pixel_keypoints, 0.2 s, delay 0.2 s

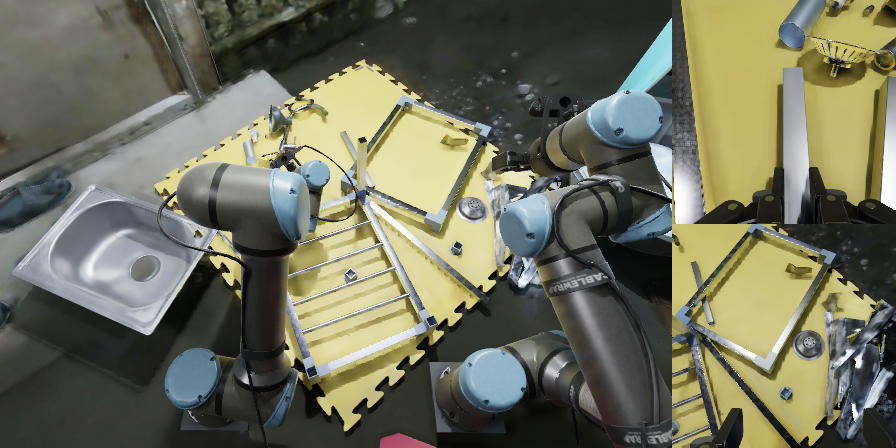R 379 -112 815, 2 6 100, 100 1 -2, 87. L -180 -121 1316, -42 1 91, 74 -58 35, 20. Camera 1072, -1 -53 -85

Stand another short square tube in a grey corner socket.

R712399500654419500710419500 L452430498443435494437440500
